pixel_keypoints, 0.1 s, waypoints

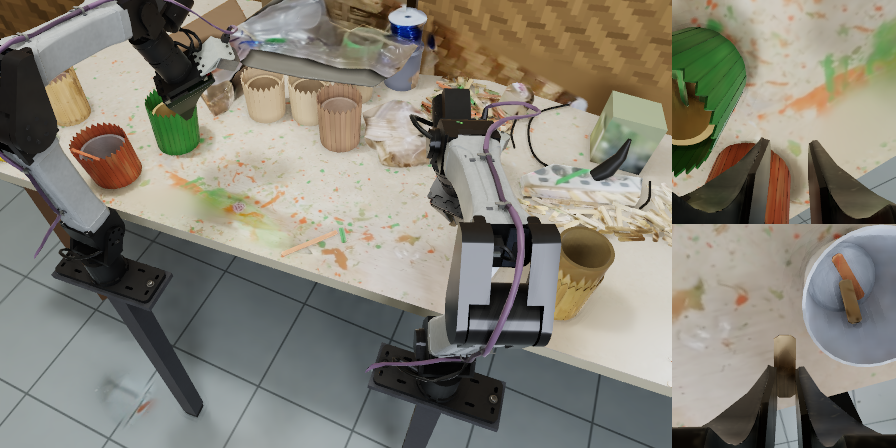R 208 -15 912, 34 25 91, 80 43 -41, 10. L -290 -225 1033, 28 38 88, 36 81 -46, 20. Camera 852, 0 -62 -79

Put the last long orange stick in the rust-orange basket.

R649459481638478487650482495 L334310485381371480374346484
